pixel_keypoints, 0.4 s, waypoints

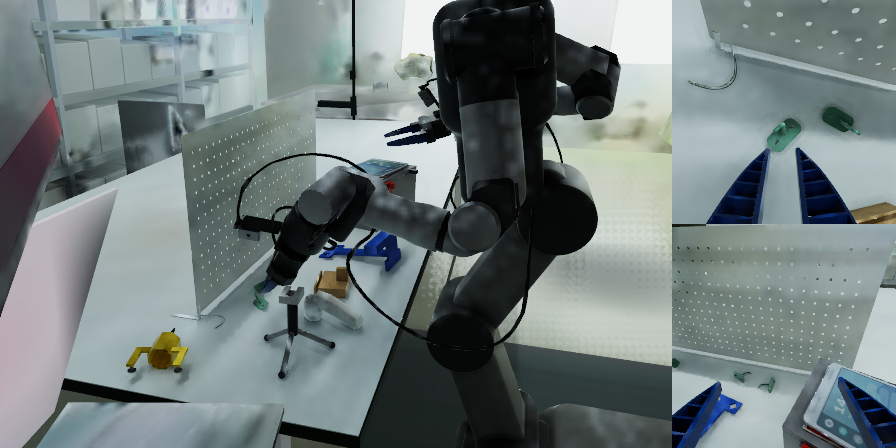R 146 -223 1529, -96 24 10, 2 -34 94, 102. L -137 123 1169, -47 64 61, 16 -62 77, 22. Camera 575, 0 -94 -34

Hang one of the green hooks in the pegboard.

R598358500556383503553369498 L447556524426598520422616524
